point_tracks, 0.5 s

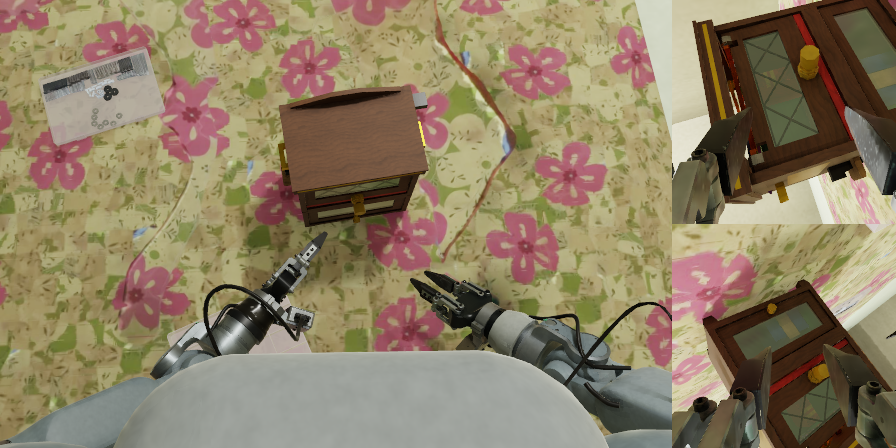R 148 94 1078, -67 -42 61, -74 30 -60, 36. L -30 29 1031, 59 -69 41, -30 29 91, 59. Camera 1200, 0 -26 -97
0: (479.7, 314.8, 1.005)
1: (433.4, 273.3, 1.095)
2: (411.8, 284.8, 1.061)
10: (270.6, 296.3, 0.981)
11: (311.2, 248.3, 1.067)
12: (324.2, 235.3, 0.995)

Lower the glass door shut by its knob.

0: (479.7, 314.7, 1.005)
1: (433.4, 273.2, 1.095)
2: (411.8, 284.8, 1.061)
10: (254.4, 302.5, 0.966)
11: (296.4, 253.3, 1.053)
12: (308.9, 240.3, 0.980)
